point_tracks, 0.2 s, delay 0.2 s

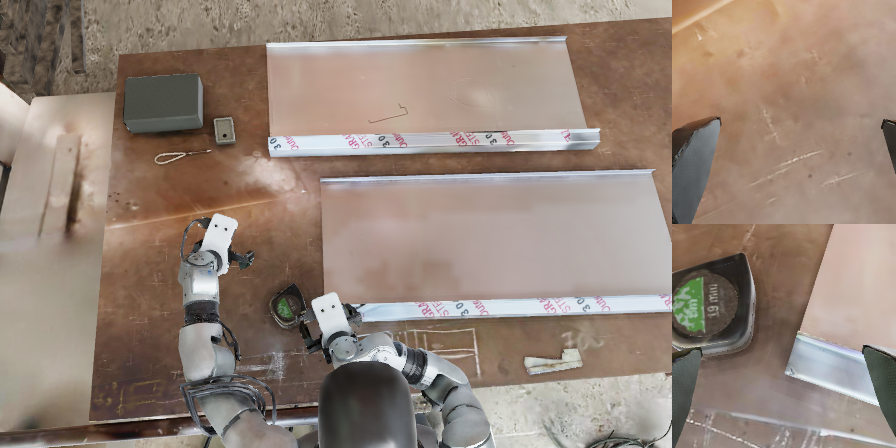R -22 181 1046, -28 -32 90, 93 -32 17, 82. L -218 50 1114, 22 -22 95, 93 34 -14, 81. Camera 1126, 0 -38 -93
0: (342.0, 347.3, 0.937)
1: (300.5, 324.0, 1.037)
2: (348.5, 306.0, 1.055)
10: (207.4, 264.3, 1.001)
11: (255.1, 256.0, 1.107)
12: (211.8, 239.6, 1.122)

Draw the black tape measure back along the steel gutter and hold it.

0: (298.6, 338.1, 0.966)
1: (264.6, 316.1, 1.069)
2: (311.8, 298.7, 1.083)
10: (205.8, 264.1, 0.999)
11: (253.4, 255.4, 1.106)
12: (209.8, 238.9, 1.119)
